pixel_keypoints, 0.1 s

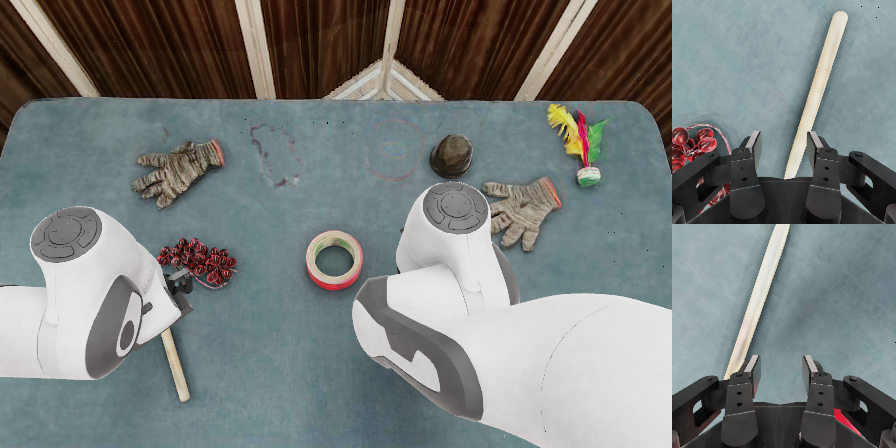R 129 110 799, 1 39 92, -76 60 -25, 38. L -283 142 778, -2 41 91, -78 57 -27, 41. Camera 852, 1 -38 -92

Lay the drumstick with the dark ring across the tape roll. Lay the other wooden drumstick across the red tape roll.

R606580480603599481578623485 L296616484306657490342625487
